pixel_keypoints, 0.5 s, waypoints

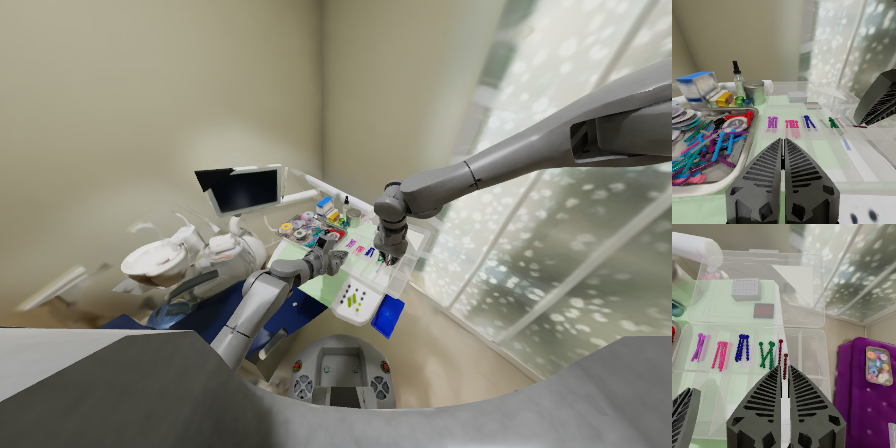R 201 139 709, 19 59 79, 84 32 -44, 12. L 38 122 766, 52 -4 85, 81 34 -48, 2. Base. Camera 586, 0 -81 -59

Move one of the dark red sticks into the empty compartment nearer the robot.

R554534509547553511558561504 L493554500510545505508544497 B500500500
